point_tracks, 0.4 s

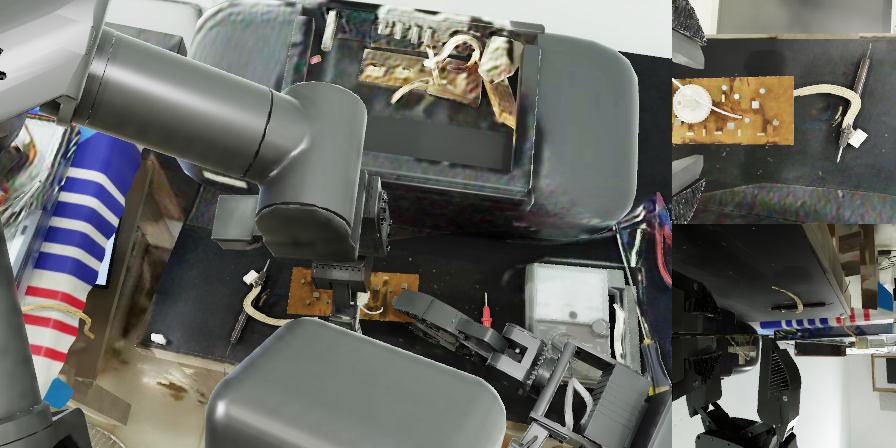R 79 96 961, -86 -41 31, -13 -41 -90, 3. L 27 82 976, 13 41 90, 14 -91 39, 76. Camera 1016, 0 -34 -94
0: (501.0, 354.7, 0.924)
1: (405.5, 310.5, 0.972)
2: (404.4, 304.0, 0.951)
10: (346.9, 256.0, 0.868)
11: (364.5, 256.7, 0.995)
12: (354.3, 334.1, 0.957)

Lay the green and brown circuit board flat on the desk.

0: (501.9, 354.3, 0.926)
1: (406.4, 309.8, 0.972)
2: (405.5, 304.1, 0.954)
10: (346.4, 258.8, 0.875)
11: (363.1, 261.4, 1.001)
12: (354.4, 334.8, 0.965)
